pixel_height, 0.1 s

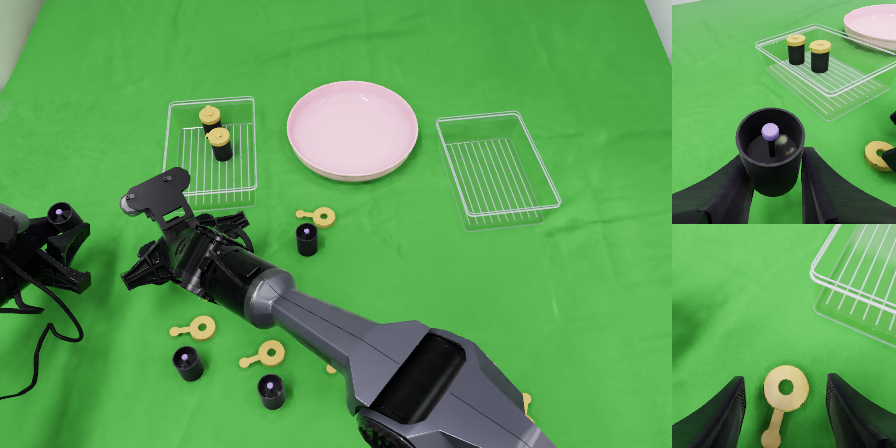R -213 651 427, -41 71 58, 82 0 57, 48. L -335 599 420, 35 35 87, 91 9 -41, 26. Camera 688, 0 82 57, 100 0 0

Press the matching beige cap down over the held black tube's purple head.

R177243032500500500501 L069224089500500500487
